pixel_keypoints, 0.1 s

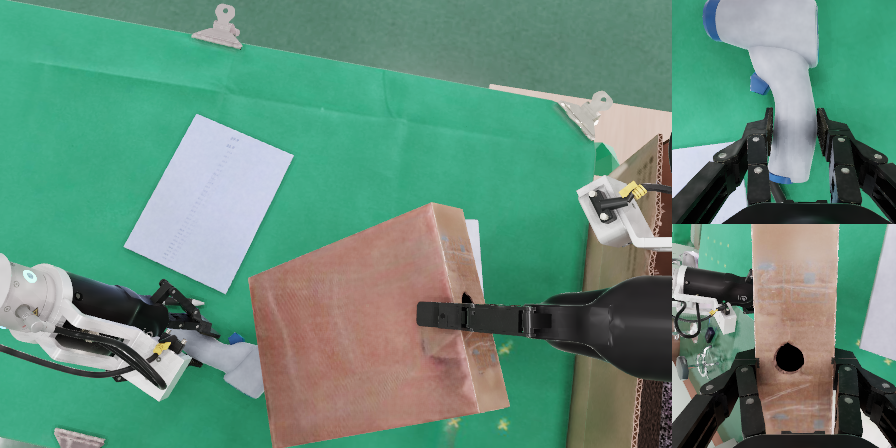R 95 79 611, -75 3 66, 66 10 75, 47. L -163 147 839, 47 31 83, -53 85 -2, 36. Camera 895, 0 -30 -95

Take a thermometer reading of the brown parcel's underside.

R740647500601634529614634473 L282642498357678494368659488
